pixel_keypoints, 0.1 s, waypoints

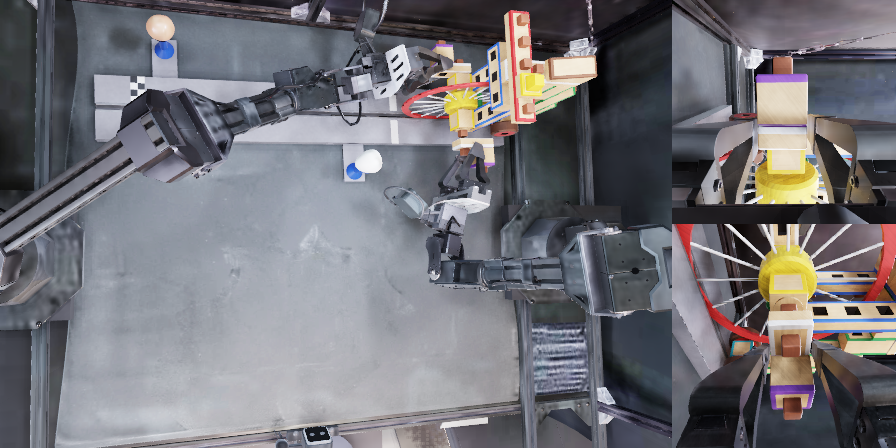R 238 -128 871, 21 -97 11, 24 -6 -97, 30. L 186 -273 868, 92 -29 28, 27 -6 -96, 31. Camera 870, 27 -7 -96

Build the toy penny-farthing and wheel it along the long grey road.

R621489500630393484635389518 L545289499607265518602271483
